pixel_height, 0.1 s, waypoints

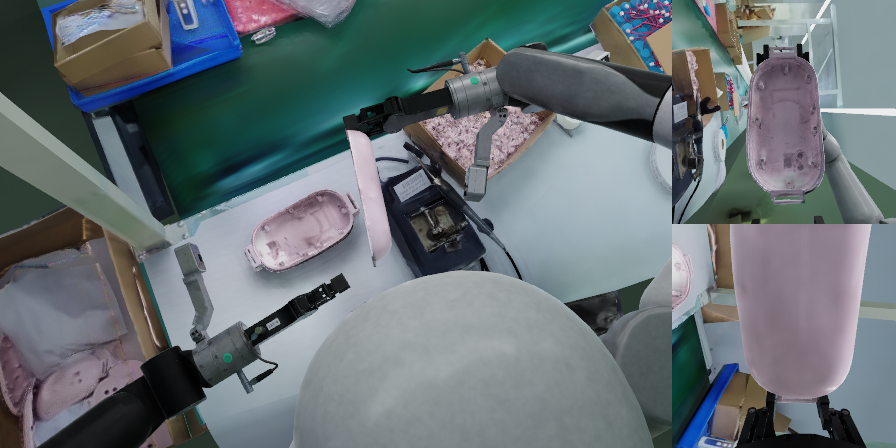R 28 831 338, -96 9 -25, -7 -99 -8, 39. L 1 854 117, 86 -10 51, -6 -99 -8, 50. Camera 1084, 0 97 23, 100 0 0

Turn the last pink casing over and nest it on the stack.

R356127253499500500461 L365269236499501499501
